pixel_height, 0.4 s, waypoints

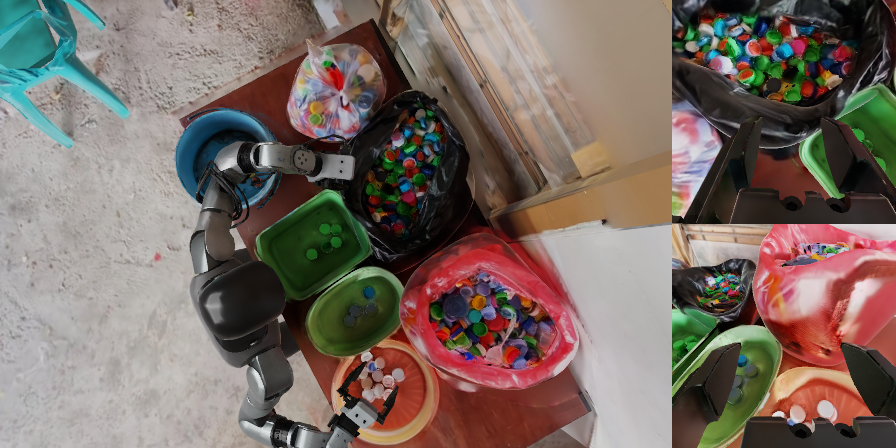R 97 1252 -251, 59 25 77, 78 5 -62, 82. L 24 1256 199, 66 75 -8, -14 1 -99, 47. Camera 1454, 0 100 7, 100 0 0

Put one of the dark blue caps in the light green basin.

L375189092496450531490
